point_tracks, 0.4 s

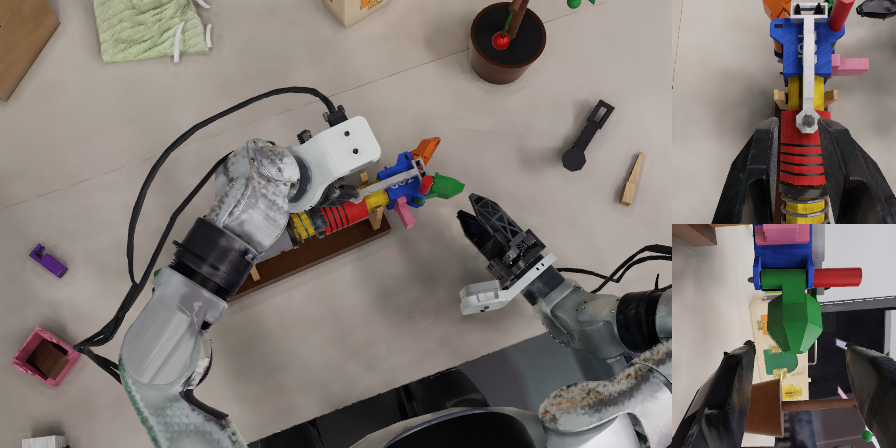R 163 -17 895, -65 -73 21, 5 -32 -95, 50. L 14 -45 840, 51 -1 86, 42 88 -24, 21. Camera 940, 0 -30 -96
0: (544.3, 285.0, 0.869)
1: (466.6, 219.0, 0.928)
2: (479.6, 199.2, 0.861)
10: (288.0, 178.8, 0.737)
11: (356.3, 199.3, 0.835)
12: (341.1, 167.8, 0.845)

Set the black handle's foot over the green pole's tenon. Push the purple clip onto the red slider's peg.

0: (544.2, 285.1, 0.869)
1: (466.6, 219.1, 0.928)
2: (479.5, 199.4, 0.862)
10: (289.8, 178.5, 0.734)
11: (360.0, 201.4, 0.831)
12: (345.3, 169.9, 0.841)
